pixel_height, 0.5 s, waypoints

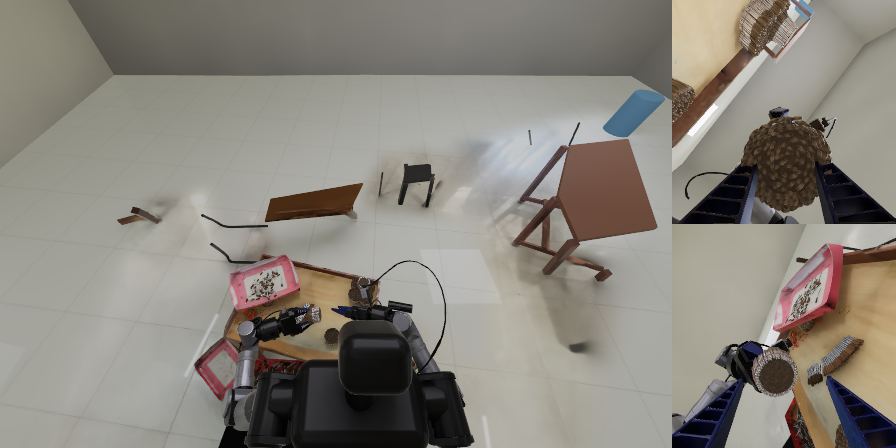R 13 1119 414, -92 21 33, 35 84 42, 82. L -91 1153 395, 92 8 37, -18 -76 62, 49. Camera 1333, 1 79 62, 100 -1 0

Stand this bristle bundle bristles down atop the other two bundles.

R335311209500499509501 L317314187501501490489
